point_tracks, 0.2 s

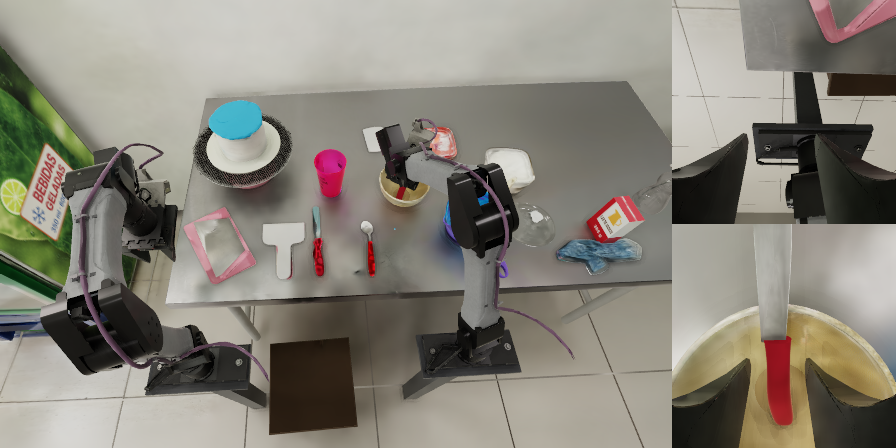R 207 -134 1058, 39 -16 91, 85 44 -28, 41. L -381 67 788, -1 40 92, 100 -6 4, 50. Camera 890, 0 -52 -86
0: (397.5, 180.0, 0.949)
1: (397.7, 173.6, 1.067)
2: (416.7, 182.1, 1.049)
10: (132.4, 234.0, 0.678)
11: (176.8, 253.9, 0.789)
12: (143.8, 256.0, 0.787)

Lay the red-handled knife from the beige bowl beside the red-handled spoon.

0: (397.8, 179.6, 0.948)
1: (398.9, 173.3, 1.064)
2: (416.0, 181.1, 1.049)
10: (132.6, 233.9, 0.679)
11: (176.9, 253.8, 0.790)
12: (144.1, 255.9, 0.787)
